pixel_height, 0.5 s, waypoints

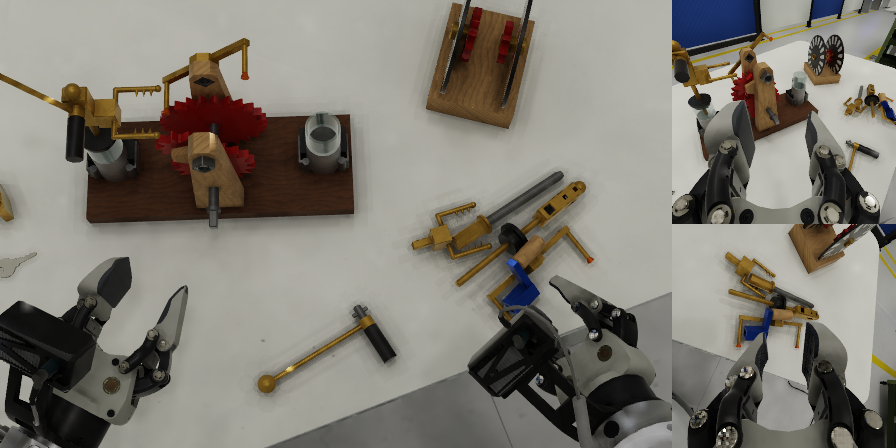R 193 820 199, -26 50 83, 63 -56 54, 32. L -152 757 198, 45 0 90, 89 -2 -45, 50. Camera 925, 0 95 31, 100 0 0

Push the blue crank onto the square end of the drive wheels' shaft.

R556317093504468460499 L048373170505522500501
